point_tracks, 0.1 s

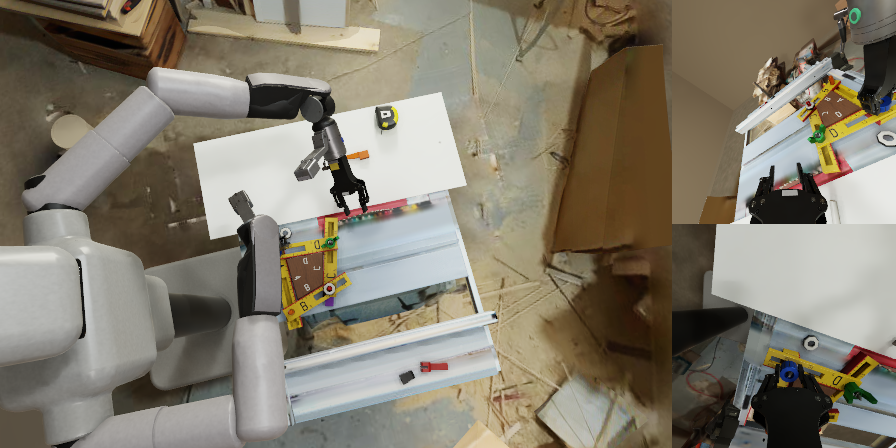R -156 71 1099, 0 18 98, 86 -49 9, 32. L 47 -40 1067, 35 87 34, -83 11 55, 41. Camera 1135, 0 -19 -98
0: (268.2, 245.6, 0.981)
1: (266.7, 256.7, 1.096)
2: (284.4, 246.7, 1.101)
10: (338.5, 163.9, 1.026)
11: (344.7, 209.7, 1.083)
12: (365.6, 206.4, 1.050)

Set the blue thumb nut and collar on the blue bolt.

0: (267.8, 245.8, 0.981)
1: (264.1, 258.2, 1.096)
2: (286.3, 245.5, 1.102)
10: (338.4, 163.8, 1.026)
11: (344.5, 209.7, 1.084)
12: (365.7, 206.4, 1.050)
